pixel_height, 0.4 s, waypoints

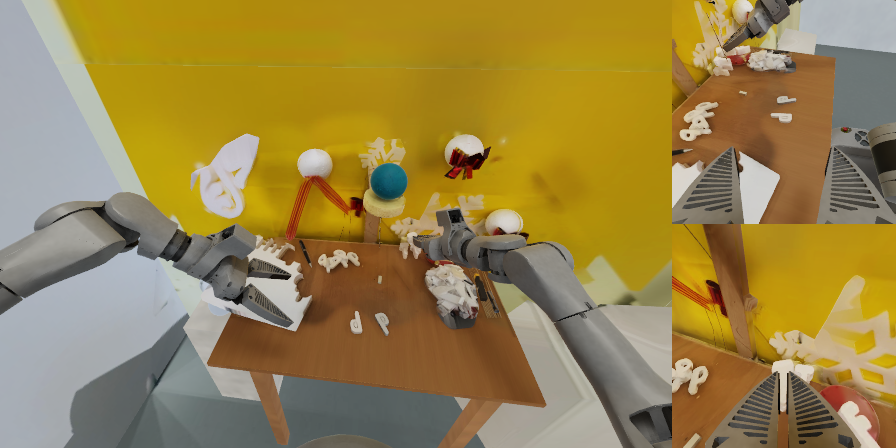R 255 539 655, -21 54 81, 96 -3 27, 9. L -112 496 396, 69 72 12, 16 0 -99, 119. Base. Camera 646, 0 59 81, 100 0 0

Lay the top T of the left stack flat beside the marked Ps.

R421283059505507494494 L287298150500500500500 B500500500
